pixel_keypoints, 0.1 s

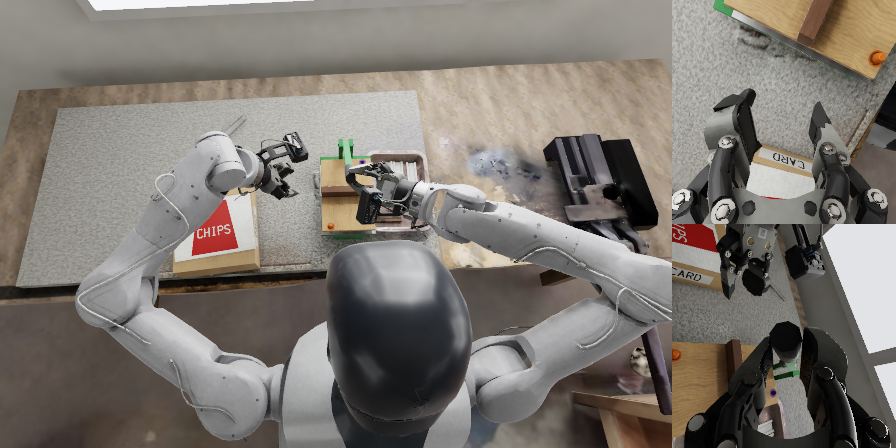R 36 -108 811, -86 -35 37, 18 -89 -43, 24. L -120 -100 940, 45 9 89, 45 84 -31, 45. Camera 1015, -1 -34 -94

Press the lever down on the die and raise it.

R566428479513413475518387485 L424428500460459499448425501
